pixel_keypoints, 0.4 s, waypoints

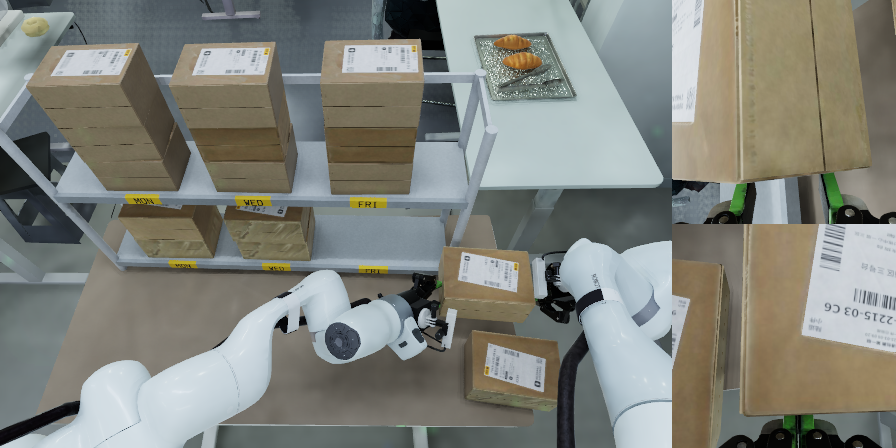R 449 170 998, -34 32 88, 7 -93 37, 0. L 237 165 1035, 67 -13 73, -3 98 19, 42. Camera 1118, -6 -56 -82

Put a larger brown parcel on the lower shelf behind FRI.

R682622483645617496645604489 L532635469558630482559587480
